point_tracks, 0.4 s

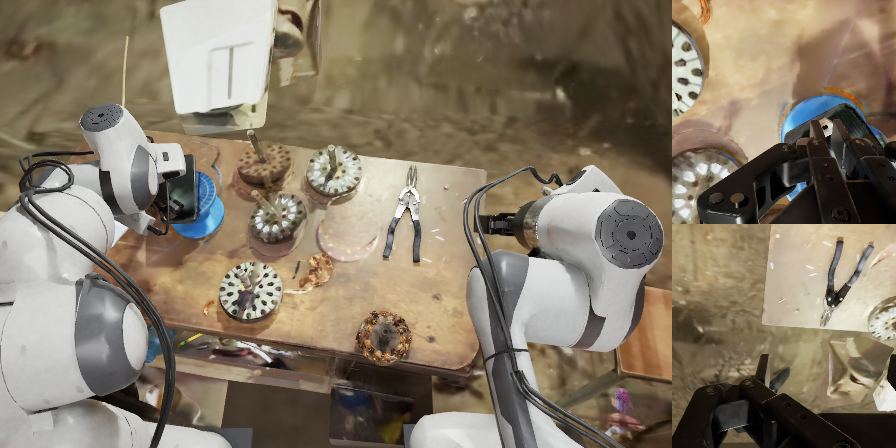R 290 -1 854, -1 -3 100, -100 -2 -1, 88. L -373 -23 1133, 1 44 90, -87 -44 22, 12. Camera 1170, -2 -45 -89
0: (539.8, 226.1, 0.734)
1: (543.0, 224.1, 0.854)
2: (478.3, 222.7, 0.853)
10: (148.4, 186.3, 1.025)
11: (160.7, 210.6, 1.136)
12: (172.4, 217.0, 1.129)

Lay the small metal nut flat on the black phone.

10: (152.7, 162.0, 1.055)
11: (167.0, 189.3, 1.165)
12: (174.1, 193.1, 1.160)
